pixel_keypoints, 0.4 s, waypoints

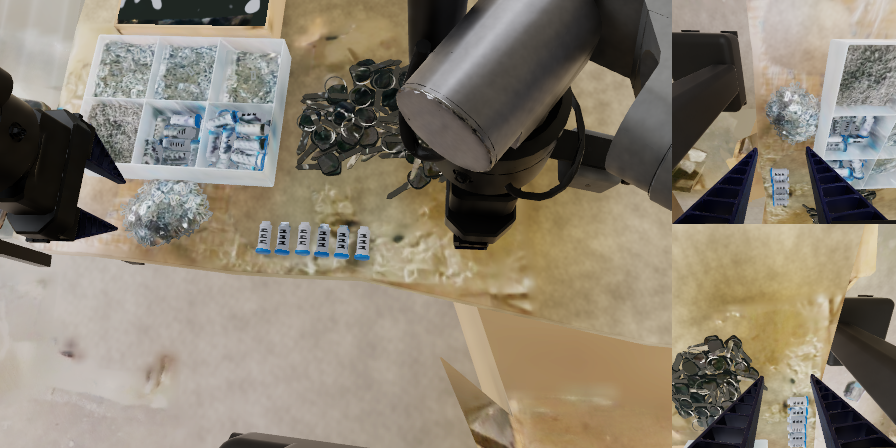R 128 -16 626, 18 27 95, -8 96 -26, 49. L -236 -22 680, 24 27 93, 8 -96 25, 50. Camera 715, -14 -22 -97

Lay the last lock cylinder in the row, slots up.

R680402490666415494664525492 L201408500283419501271520499
